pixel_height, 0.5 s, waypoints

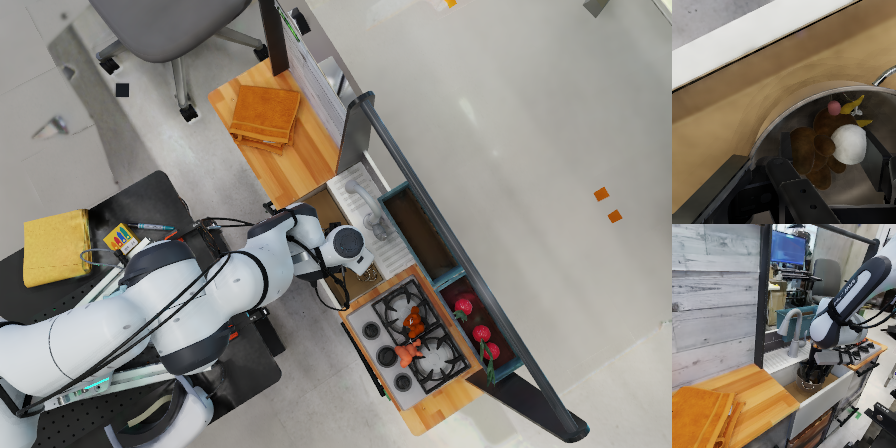R 15 1372 82, -9 100 3, -12 -4 99, 48. Camera 1308, 1 99 11, 100 -1 0

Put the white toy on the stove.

R338250028500500500460
